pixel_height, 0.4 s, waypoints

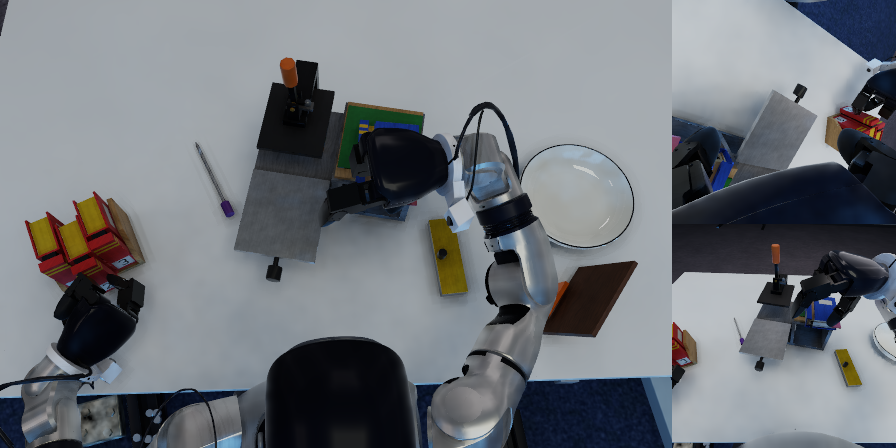R 25 624 249, -48 85 -21, -77 -53 -37, 91, tips -19 28 129, -22 133 127, -49 43 59. L -339 779 203, -40 43 81, 89 -2 46, 26, tips 7 65 126, 9 99 133, 46 40 57. Camera 849, 0 93 36, 100 0 0

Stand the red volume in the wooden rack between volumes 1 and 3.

R368197213524527480506t500501500i500499500 L100285054497500501474t497514496i497487495
